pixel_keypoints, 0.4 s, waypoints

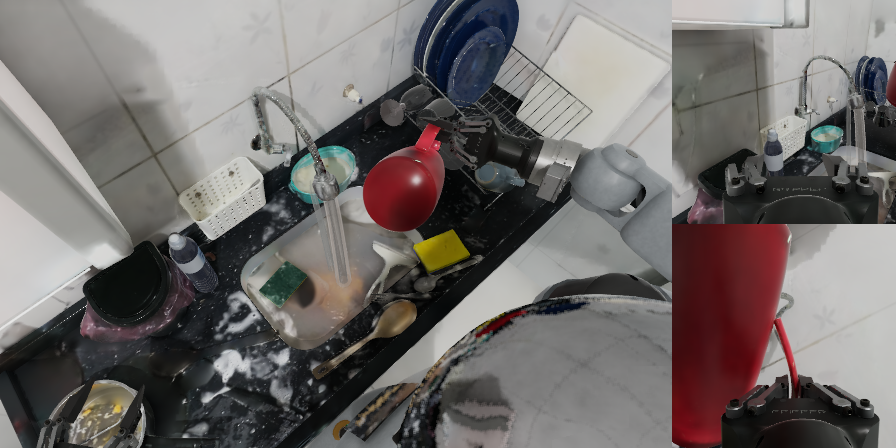R 152 -172 776, -87 -37 33, 13 -81 -57, 11. L -296 219 608, 15 -70 70, 99 14 -7, 69. Camera 985, 0 -46 -89

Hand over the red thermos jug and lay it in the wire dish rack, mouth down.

R701294550637269559640253568 L231875500315751500248733500
